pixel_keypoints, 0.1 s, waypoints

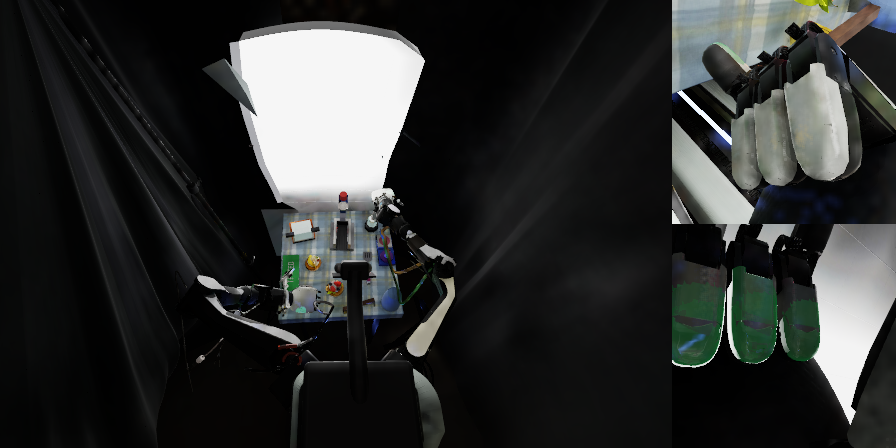R 181 -44 1398, -49 42 76, -14 83 -54, 39, tips 49 109 69, 59 52 81, 27 85 -5, 45 78 -12, 57 80 -32. L -125 307 1243, 0 62 78, 100 5 -4, 31, tips 37 -101 73, 40 -48 80, 18 -76 6, 34 -76 -8, 48 -75 -21. Camera 1256, 0 -55 -84

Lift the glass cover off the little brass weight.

R556467504540480501540492506t500501500i500499500 L466594500474616500463615500t500500500i500500500
